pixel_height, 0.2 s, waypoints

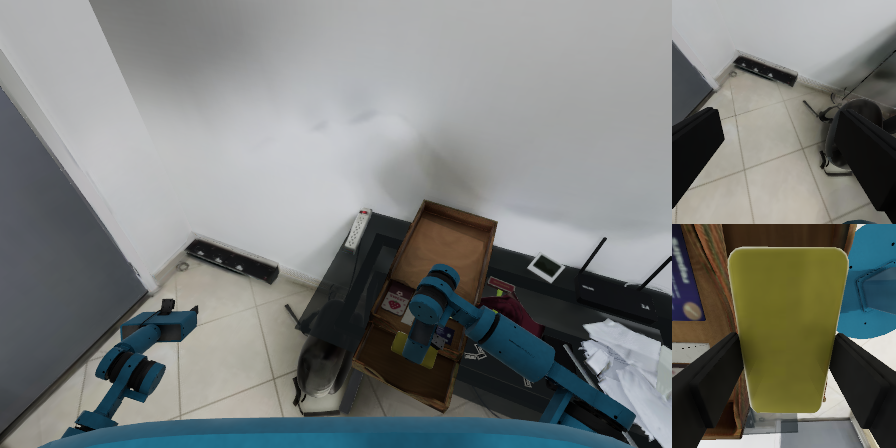R 200 792 360, -1 100 0, -47 0 -88, 55. L -437 803 470, -4 65 76, 100 2 4, 72. Base. Camera 935, 0 70 71, 100 0 0

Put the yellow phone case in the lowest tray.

R413348143500499499496 L181311132500500500500
